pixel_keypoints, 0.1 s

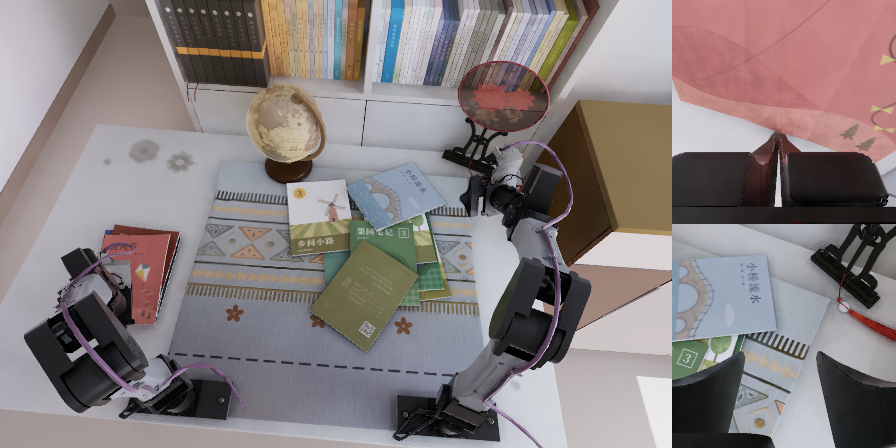R 338 -74 1001, -30 -48 82, 94 -27 19, 70. L -495 243 950, -26 40 88, 95 -6 31, 0. Camera 966, 2 -50 -87

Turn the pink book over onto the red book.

R671489500622462499656446501 L273634502291646505282648505
